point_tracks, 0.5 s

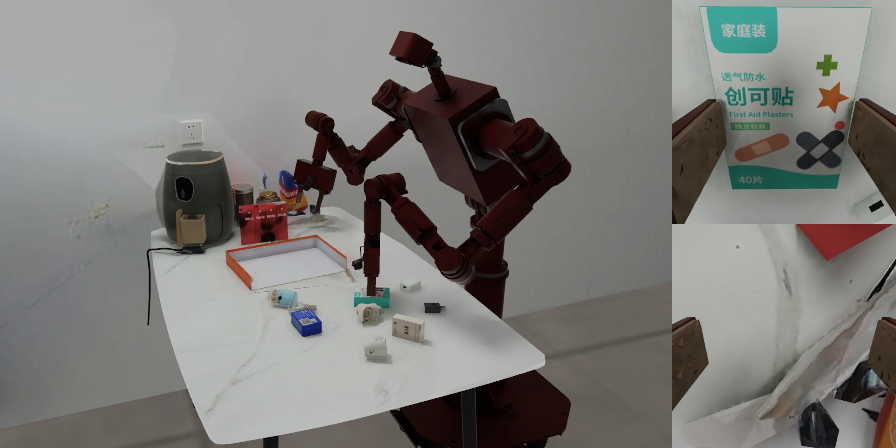R -97 -73 2320, -23 94 27, -84 -33 43, 74. L 99 173 1835, 1 94 34, 7 -34 94, 58. Camera 841, 0 -94 -34
0: (315.9, 170.6, 2.288)
1: (319.4, 207.5, 2.300)
2: (297.5, 199.1, 2.341)
10: (372.1, 246.1, 1.794)
11: (371.8, 280.3, 1.872)
12: (371.4, 292.3, 1.799)

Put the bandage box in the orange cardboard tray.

0: (315.8, 170.6, 2.288)
1: (319.4, 207.5, 2.300)
2: (297.5, 199.1, 2.341)
10: (372.5, 246.8, 1.794)
11: (372.4, 279.8, 1.879)
12: (371.6, 294.3, 1.791)
